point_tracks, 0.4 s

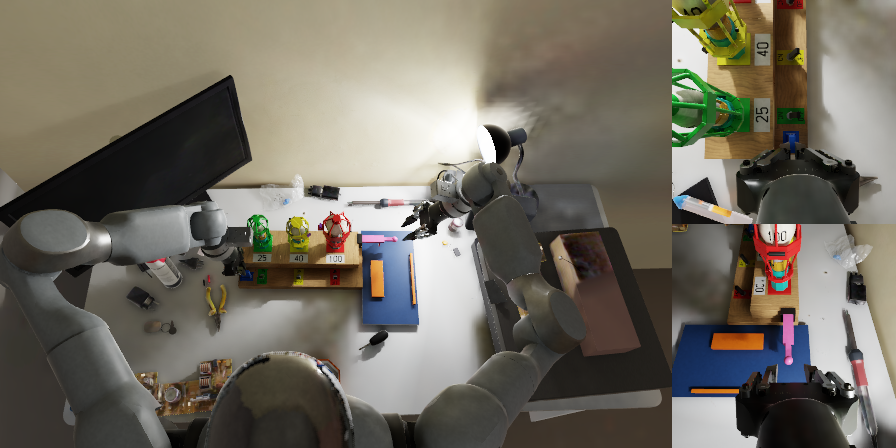R 186 23 1346, -52 38 77, 0 -90 44, 38. L -246 131 1326, 15 44 89, 0 90 -44, 8. Camera 1305, 2 -44 -90
0: (433.6, 215.0, 1.254)
1: (404.9, 242.1, 1.333)
2: (403.5, 222.8, 1.359)
10: (229.6, 255.8, 1.219)
11: (244.2, 277.5, 1.320)
12: (245.1, 267.9, 1.332)

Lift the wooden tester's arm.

0: (433.6, 215.0, 1.254)
1: (404.9, 242.4, 1.333)
2: (403.5, 222.6, 1.359)
10: (229.9, 256.7, 1.224)
11: (244.6, 276.9, 1.326)
12: (245.2, 269.9, 1.335)
